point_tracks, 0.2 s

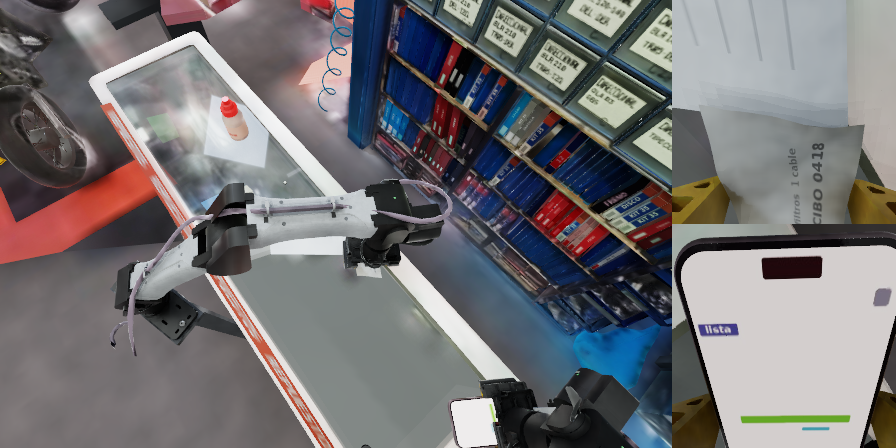R 275 339 552, -1 41 91, 10 91 -40, 75. L 69 80 712, -7 41 91, 99 -4 9, 56. Camera 724, 0 -40 -92
0: (536.0, 434.0, 0.442)
1: (487.6, 389.7, 0.571)
2: (504.0, 453.5, 0.532)
10: (377.0, 240.4, 0.602)
11: (383.9, 259.0, 0.715)
12: (350.1, 260.9, 0.708)

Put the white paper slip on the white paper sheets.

0: (536.0, 433.8, 0.442)
1: (488.9, 395.1, 0.567)
2: (502.5, 447.3, 0.536)
10: (362.9, 223.0, 0.550)
11: (377.0, 251.1, 0.656)
12: (342.5, 240.3, 0.666)
